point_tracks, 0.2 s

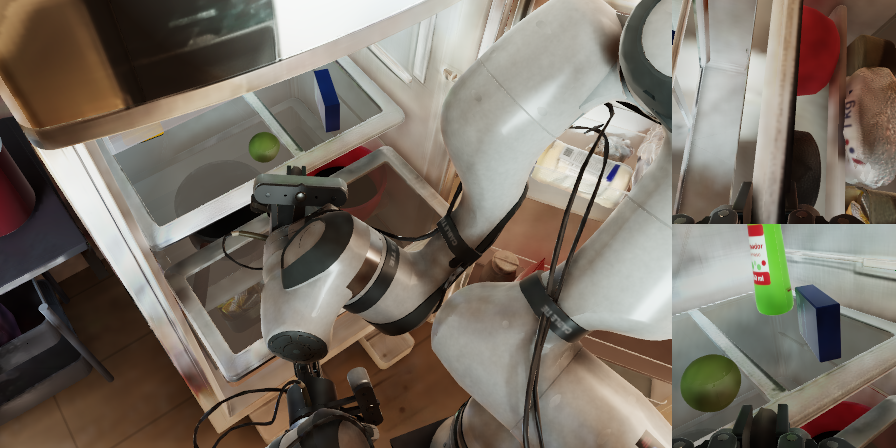R -63 -77 962, -5 -62 78, 99 5 11, 20. L -57 170 995, -17 -69 71, 21 67 71, 24. Camera 808, 0 -54 -84
0: (296.3, 222.5, 0.868)
1: (283.4, 174.4, 0.960)
2: (308.7, 175.9, 0.964)
10: (311.4, 393.2, 0.910)
11: (304.4, 335.5, 1.010)
12: (297.6, 320.6, 0.979)

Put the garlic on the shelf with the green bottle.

0: (278.2, 208.4, 0.852)
1: (265.1, 167.4, 0.949)
2: (278.0, 166.7, 0.952)
10: (311.4, 393.2, 0.910)
11: (302.6, 331.5, 1.002)
12: (299.5, 324.7, 0.988)
